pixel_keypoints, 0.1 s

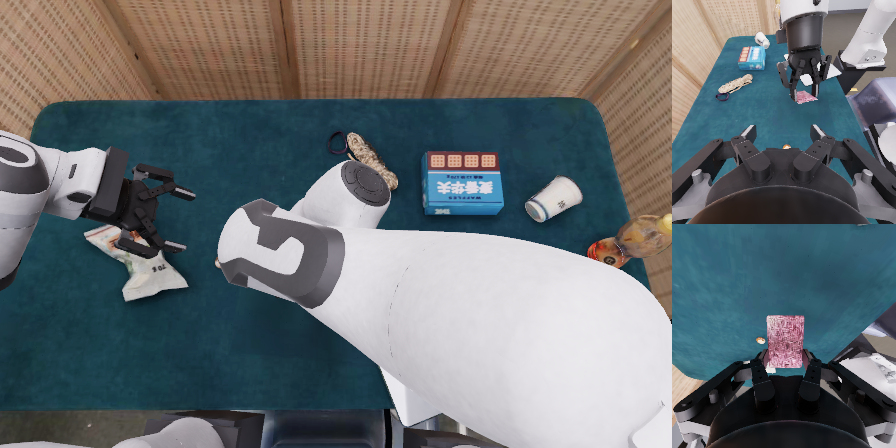R -119 83 752, -47 40 78, 25 91 -32, 52. L -254 -4 712, 70 28 65, -4 93 -36, 85. Camera 868, -2 -38 -93

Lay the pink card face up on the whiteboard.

R490522484443532463450583468 L296467539366536508375451509
